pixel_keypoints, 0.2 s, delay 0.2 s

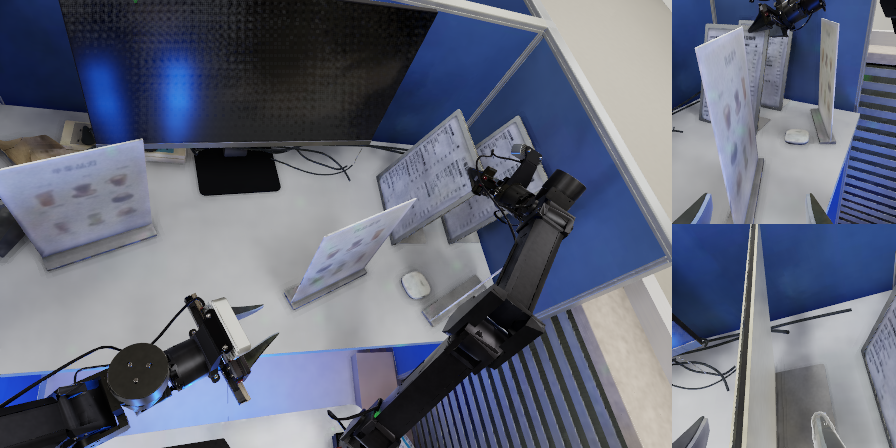R 315 -106 915, -38 -54 75, 80 21 56, 51. L -111 150 628, 78 -34 52, 54 79 -29, 45. Camera 878, 30 -49 -82

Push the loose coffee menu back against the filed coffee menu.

R710477425654429436678441438 L350710500439679499416619501
